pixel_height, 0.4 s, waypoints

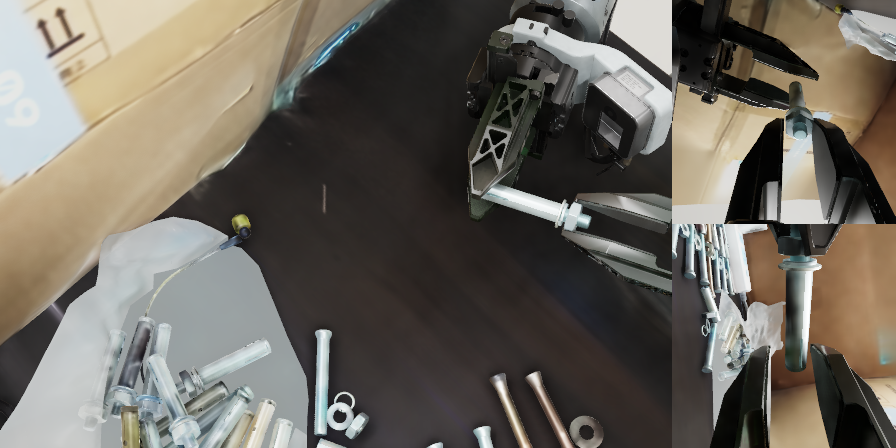R 84 460 258, -40 1 -91, -14 -99 5, 21. L 142 451 233, -90 14 42, -35 37 -86, 15. Camera 562, 0 89 46, 100 0 0

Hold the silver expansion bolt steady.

R480192101500500501479 L589224110527496486485
